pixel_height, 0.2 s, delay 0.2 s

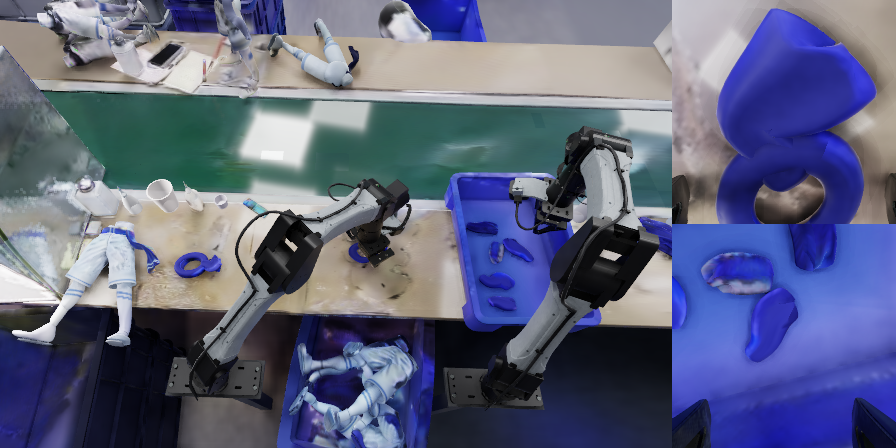R 499 769 459, -1 100 -2, 32 2 95, 70. L 89 906 438, -2 100 -2, 56 -1 -83, 97. Camera 922, 1 87 50, 100 -1 0

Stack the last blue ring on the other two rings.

R539218152500500500501 L365250015500500500458
